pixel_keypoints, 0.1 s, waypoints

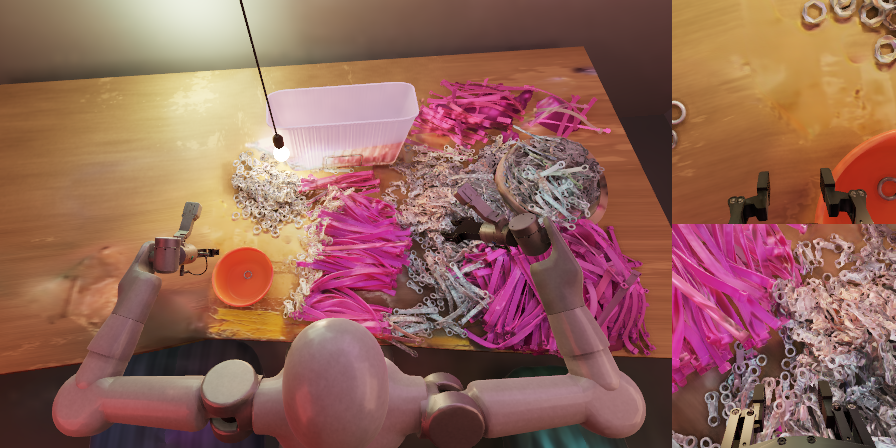R 334 14 1041, -39 -5 92, 71 -65 27, 42. L -414 87 1147, 2 3 100, 100 5 -2, 41. Camera 1198, -1 -39 -92

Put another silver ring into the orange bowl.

R646511500609516501620498499 L331526513359525512337525511
